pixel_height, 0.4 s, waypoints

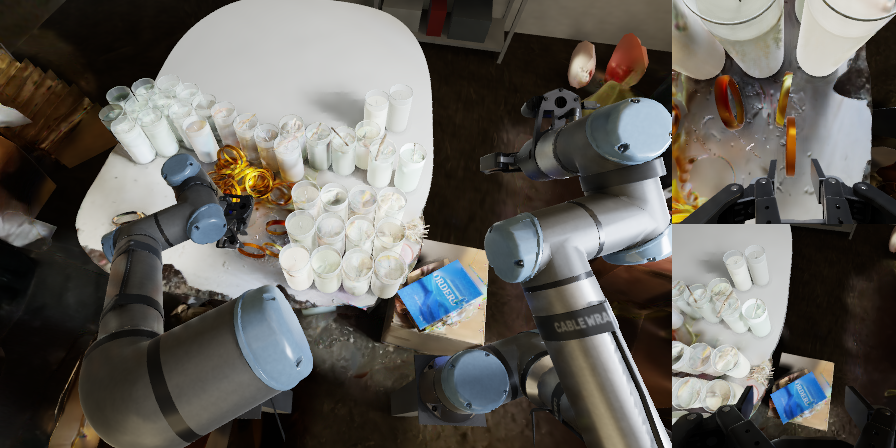R 337 582 448, 0 87 49, 100 1 -3, 88. L -277 891 452, 17 98 -3, -12 -1 -99, 37. Camera 1011, -1 87 49, 100 2 0

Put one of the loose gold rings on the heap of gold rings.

L244241106500501500501
